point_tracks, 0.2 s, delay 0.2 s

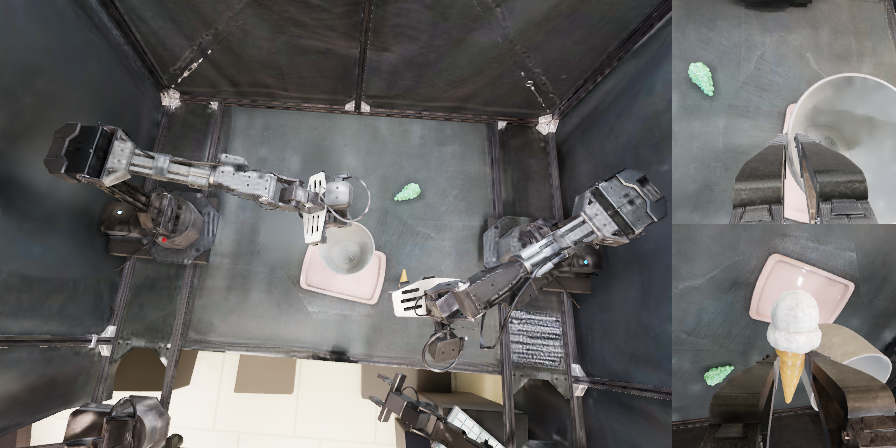R 144 139 788, -26 12 96, -96 11 -27, 15. L 26 -5 859, 71 27 65, -5 94 -34, 5. Camera 1058, 1 -29 -96
0: (435.1, 294.7, 0.673)
1: (413.3, 289.9, 0.793)
2: (398.0, 292.4, 0.784)
10: (307.3, 205.5, 0.781)
11: (347.4, 227.1, 0.854)
12: (347.9, 216.6, 0.863)

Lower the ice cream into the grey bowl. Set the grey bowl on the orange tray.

0: (385.3, 259.2, 0.642)
1: (370.9, 259.6, 0.761)
2: (363.5, 266.0, 0.757)
10: (304.7, 206.9, 0.777)
11: (345.6, 227.9, 0.850)
12: (346.1, 219.6, 0.857)
